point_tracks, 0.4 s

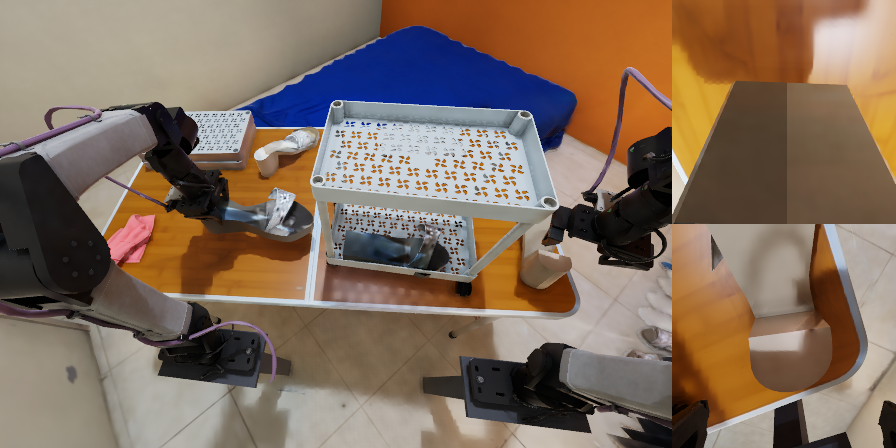R 453 48 506, 12 46 88, 88 36 -31, 89. L -262 -24 613, 21 54 82, 8 -84 53, 43. Camera 620, -5 -50 -86
0: (628.4, 219.5, 0.401)
1: (542.8, 238.8, 0.523)
2: (609.1, 261.0, 0.490)
10: (187.4, 178.3, 0.515)
11: (226.2, 202.5, 0.630)
12: (217.7, 225.2, 0.596)

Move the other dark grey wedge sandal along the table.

0: (628.2, 219.6, 0.401)
1: (542.4, 238.9, 0.523)
2: (609.3, 261.3, 0.490)
10: (188.0, 188.8, 0.523)
11: (223.5, 215.0, 0.631)
12: (224.2, 221.7, 0.621)
